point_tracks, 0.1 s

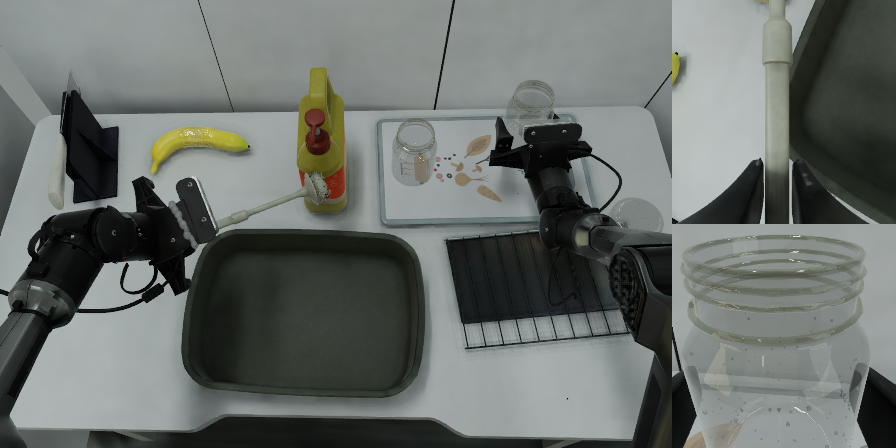R 314 -165 927, -4 -77 63, 99 -10 -5, 77. L -202 16 785, 24 1 97, 38 92 -10, 15. Camera 869, -5 -46 -89
0: (546.9, 175.8, 0.851)
1: (496.8, 126.8, 0.930)
2: (556.4, 120.4, 0.925)
10: (142.2, 236.3, 0.668)
11: (195.9, 246.7, 0.783)
12: (187.1, 223.8, 0.787)

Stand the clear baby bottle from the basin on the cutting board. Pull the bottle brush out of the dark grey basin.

0: (545.6, 175.9, 0.869)
1: (505.2, 123.7, 0.943)
2: (550.4, 120.6, 0.940)
10: (142.2, 236.4, 0.668)
11: (194.0, 242.0, 0.784)
12: (188.9, 228.8, 0.786)
